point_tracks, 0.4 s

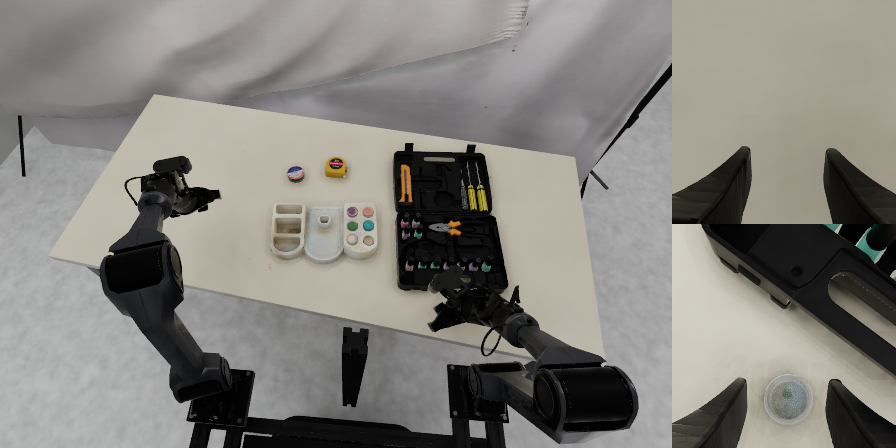R 265 194 952, -16 13 98, 84 -50 20, 44. L -358 -41 994, -8 17 98, 97 -22 11, 39. Camera 962, -2 -51 -86
0: (470.8, 308.8, 0.835)
1: (435.7, 312.1, 0.945)
2: (456.5, 297.7, 0.958)
10: (178.6, 196.2, 0.876)
11: (205.4, 205.0, 0.998)
12: (181.5, 210.0, 0.991)

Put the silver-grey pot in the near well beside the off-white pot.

0: (470.9, 307.9, 0.840)
1: (436.1, 313.0, 0.950)
2: (456.9, 298.8, 0.964)
10: (178.6, 196.1, 0.876)
11: (205.5, 204.9, 0.997)
12: (181.3, 210.0, 0.991)
